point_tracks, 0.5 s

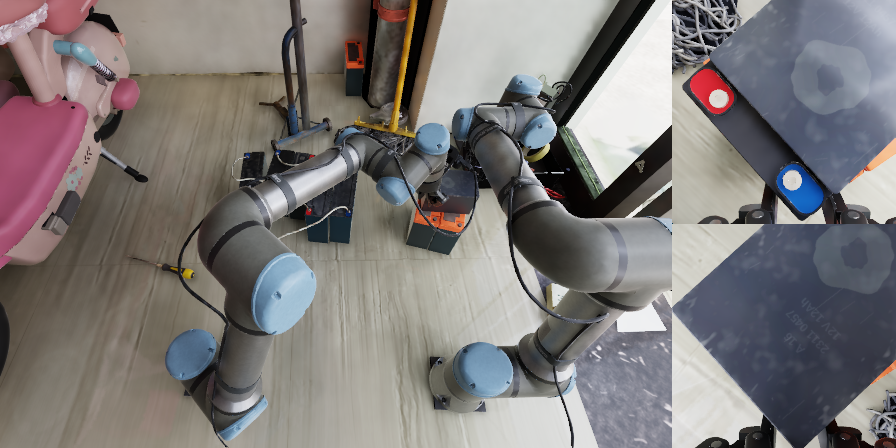R 421 -140 1099, -16 65 75, -66 -63 41, 30. L 268 -74 1055, 20 36 91, 66 63 -40, 32. Camera 1075, 1 -55 -84
0: (490.5, 147.5, 1.009)
1: (478.5, 183.6, 1.089)
2: (465.3, 174.2, 1.109)
10: (427.2, 179.9, 0.946)
11: (432.8, 204.5, 1.045)
12: (419.4, 193.8, 1.066)

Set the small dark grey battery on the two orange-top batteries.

0: (490.4, 147.9, 1.012)
1: (474.5, 181.0, 1.098)
2: (469.3, 177.2, 1.106)
10: (427.0, 179.9, 0.946)
11: (431.0, 203.1, 1.047)
12: (420.9, 195.0, 1.063)
